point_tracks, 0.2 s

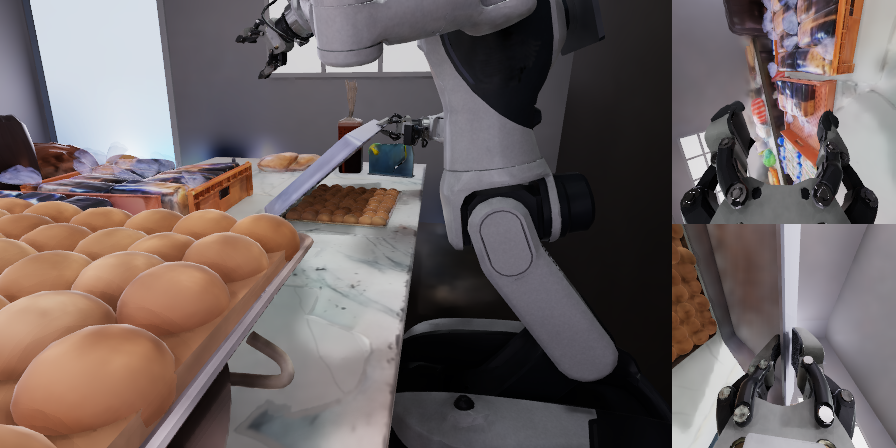R 149 -341 1510, -100 -1 -3, 2 -95 -32, 13. L -201 -396 1033, -75 32 58, 49 86 15, 79. Camera 399, 0 -95 -31
0: (412.3, 127.4, 1.514)
1: (378.2, 131.6, 1.515)
2: (378.6, 122.2, 1.505)
10: (286.4, 30.2, 0.963)
11: (263.0, 78.1, 1.040)
12: (241.7, 40.2, 1.025)

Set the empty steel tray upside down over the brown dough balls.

0: (420.6, 140.1, 1.521)
1: (386.6, 145.8, 1.525)
2: (387.0, 134.4, 1.512)
10: (287.0, 30.2, 0.963)
11: (263.9, 78.4, 1.041)
12: (242.4, 40.4, 1.026)
